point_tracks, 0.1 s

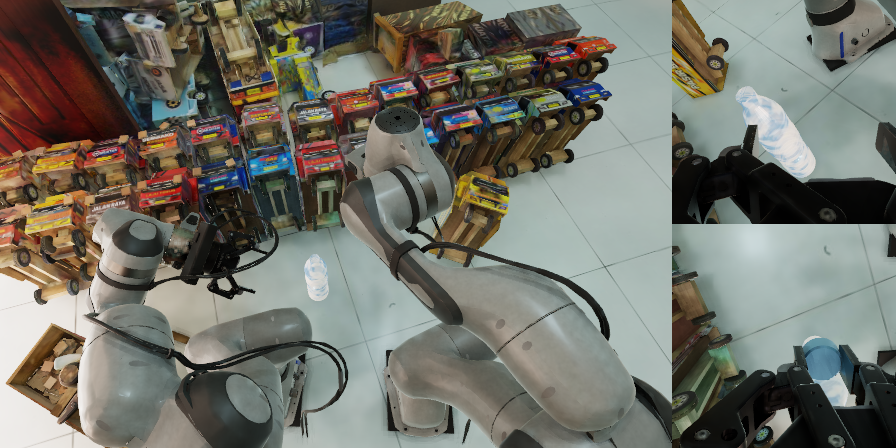R 91 2 883, 0 48 88, -10 87 -47, 30. L -174 114 901, 84 34 42, -32 94 -11, 87. Camera 1142, 0 -48 -88
0: (381.3, 196.9, 0.777)
1: (376.3, 215.6, 0.895)
2: (375.1, 234.8, 0.871)
10: (211.6, 257.3, 0.851)
11: (253.7, 294.8, 0.895)
12: (269.5, 251.1, 0.907)

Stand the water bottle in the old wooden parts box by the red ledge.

0: (366.9, 201.9, 0.781)
1: (362.8, 225.5, 0.892)
2: (363.6, 233.2, 0.882)
10: (216.3, 262.2, 0.881)
11: (260.9, 296.4, 0.911)
12: (272.3, 252.4, 0.931)
